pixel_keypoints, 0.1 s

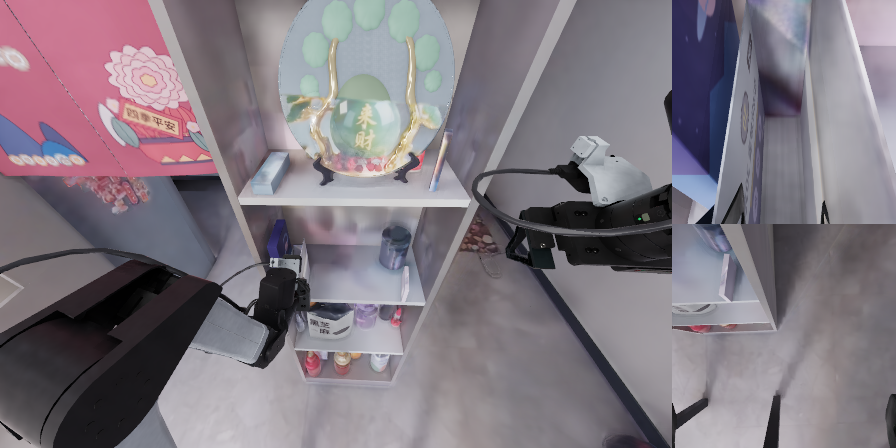R 288 37 312, 5 32 95, 100 3 -6, 98. L -109 154 629, 4 -21 98, 100 0 -5, 37. Camera 630, -3 -74 -67

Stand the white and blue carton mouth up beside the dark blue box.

R831497500667539500765544499 L449615512469580509452580510
